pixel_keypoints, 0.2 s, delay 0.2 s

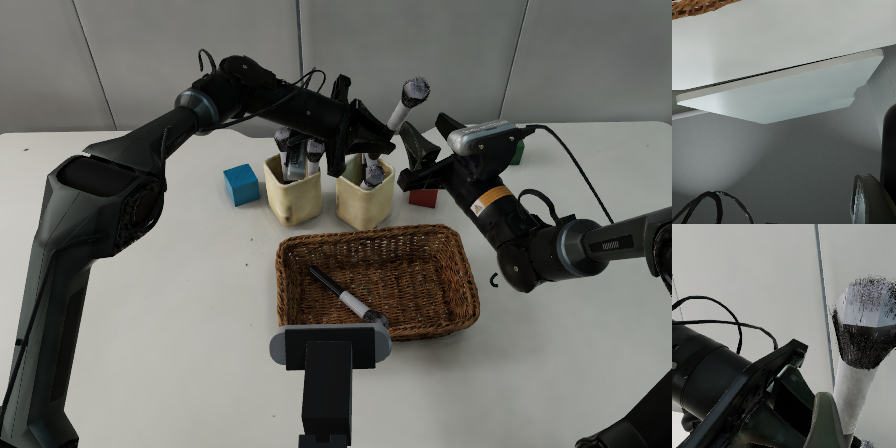R 118 -124 810, -47 -72 50, 86 -26 44, 50. L 66 -118 890, 89 27 37, 5 -86 51, 17. Camera 834, 0 -66 -75

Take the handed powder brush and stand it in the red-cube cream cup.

R629427516556339511596324509 L469331498545364492546380501
